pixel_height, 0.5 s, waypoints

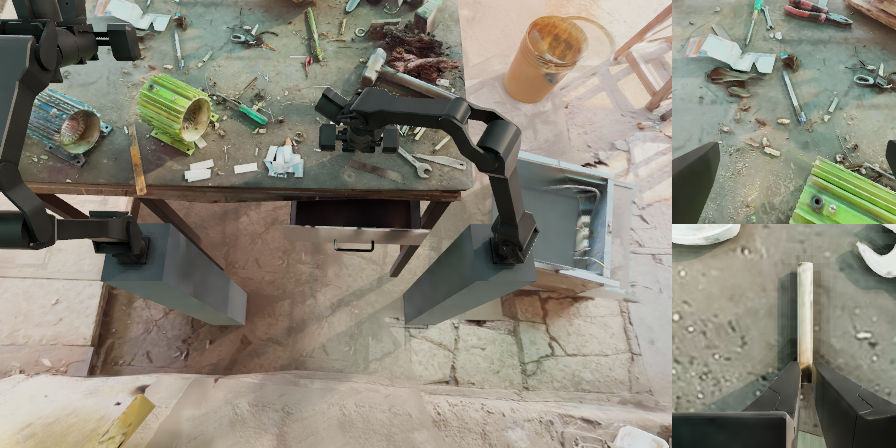R 66 903 532, 1 96 28, 100 0 -3, 5. L -447 637 615, 2 64 77, 100 -2 -1, 86. Camera 920, 1 94 34, 100 -1 0

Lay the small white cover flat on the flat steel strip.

R357147018500500500512 L104038283500500500499
